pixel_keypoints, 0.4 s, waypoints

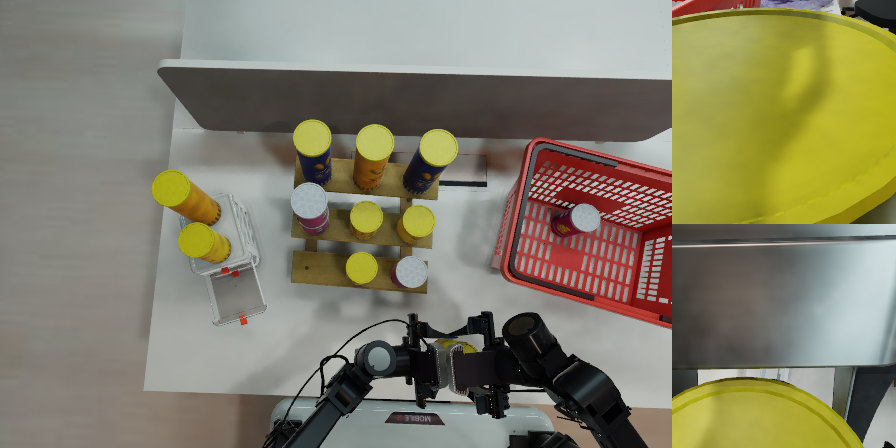R 224 250 758, -54 19 82, -4 -98 20, 87. L 229 259 804, 98 -2 19, 5 98 -20, 66. Camera 1079, -1 -19 -98

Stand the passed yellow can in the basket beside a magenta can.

R679711500622722508620683492 L558704500618715505615679495
